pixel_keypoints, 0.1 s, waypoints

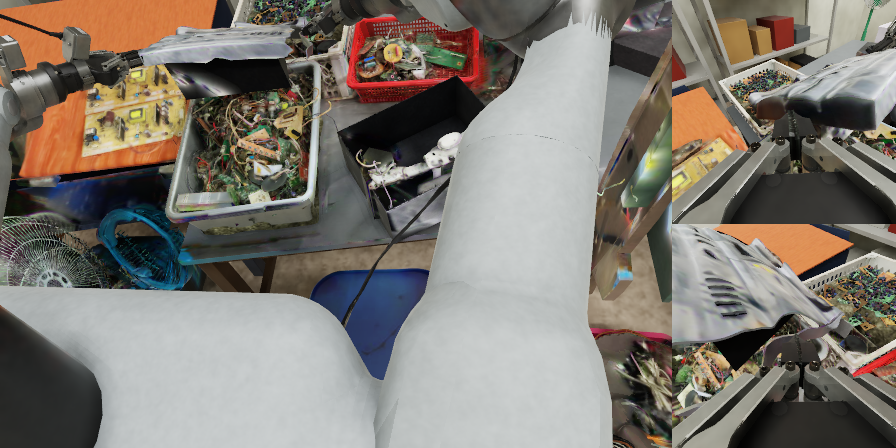R -56 -354 930, -57 0 82, 57 -72 40, 0. L -346 -318 940, 69 -45 56, 72 49 -49, 0. Camera 845, -21 -52 -83

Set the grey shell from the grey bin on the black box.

R510167471468212472473202472 L265269466331245467325239468
